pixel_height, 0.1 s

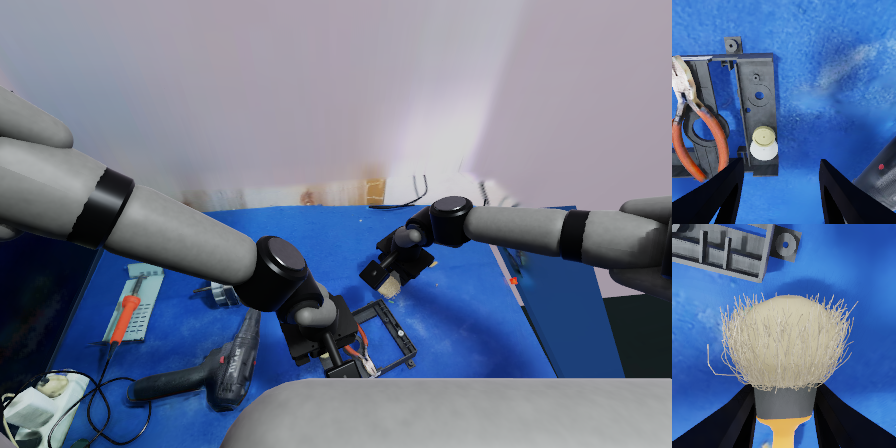R 137 608 416, 0 100 2, -66 -2 75, 34. L -27 539 224, -2 100 -2, -91 -2 -42, 47. Base. Camera 643, 0 73 69, 100 0 0

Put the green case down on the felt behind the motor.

R399277035499500500486 L320350105500500500499
